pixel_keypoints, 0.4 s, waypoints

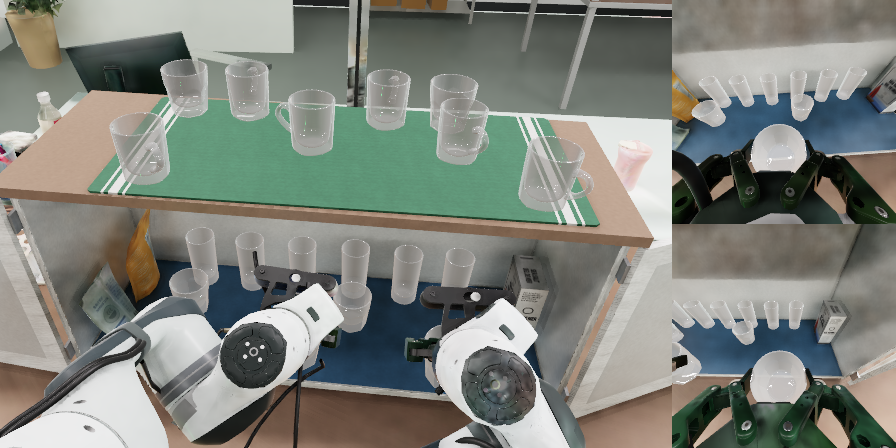R 178 194 854, 7 11 99, 100 4 -8, 79. L -59 175 920, 10 12 99, 98 13 -11, 80. Camera 903, 2 -79 -61

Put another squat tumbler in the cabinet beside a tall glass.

R631636693608628667639636668 L449605644475607631445602623
